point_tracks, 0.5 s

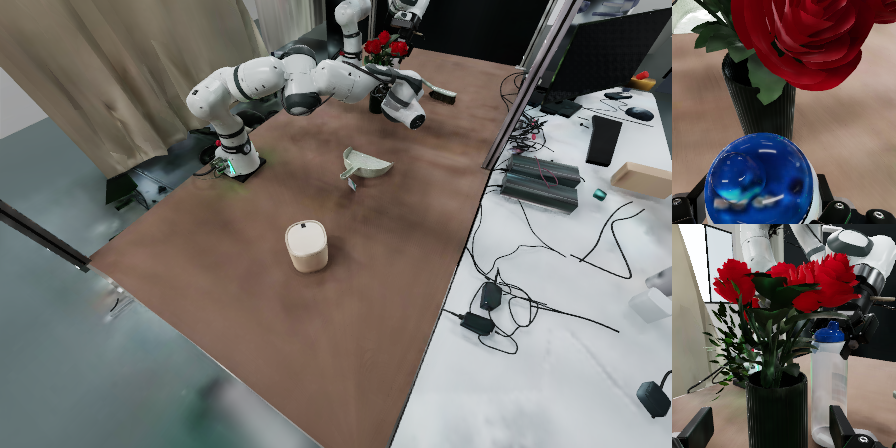R 261 -674 1277, -19 -78 60, 98 -16 9, 88. L 311 -889 1457, -43 87 24, -77 -49 40, 76. Camera 830, -3 -61 -79
0: (398.8, 95.5, 1.205)
1: (379.6, 84.4, 1.272)
2: (401.5, 81.8, 1.282)
10: (403.7, 38.2, 1.428)
11: (385.5, 58.9, 1.476)
12: (400.5, 63.3, 1.438)

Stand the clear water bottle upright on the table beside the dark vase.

0: (398.8, 95.5, 1.205)
1: (379.6, 84.5, 1.272)
2: (401.4, 81.9, 1.282)
10: (402.6, 40.0, 1.435)
11: (387.6, 61.5, 1.475)
12: (396.2, 63.9, 1.453)
